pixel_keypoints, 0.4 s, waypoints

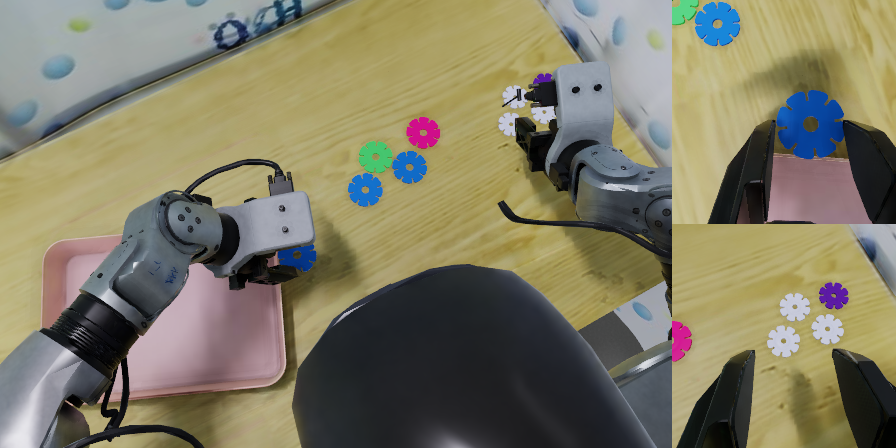R 226 -111 685, -7 -51 86, 100 -9 3, 41. L -48 31 668, 57 16 81, 15 94 -29, 40. Camera 713, 0 -28 -96

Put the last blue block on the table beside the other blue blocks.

R750420500675352500733346500 L409457554486501556469437551
